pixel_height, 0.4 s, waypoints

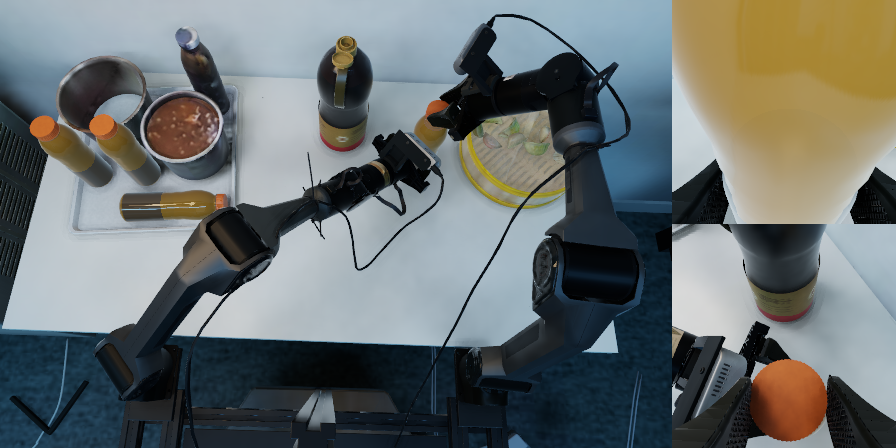R 188 663 428, -55 78 31, 52 3 85, 41. L 183 823 432, 70 41 58, 64 -1 -77, 60. Camera 895, 1 95 32, 100 -1 0

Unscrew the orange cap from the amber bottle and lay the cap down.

R444106239502501501469 L421151071500500500460
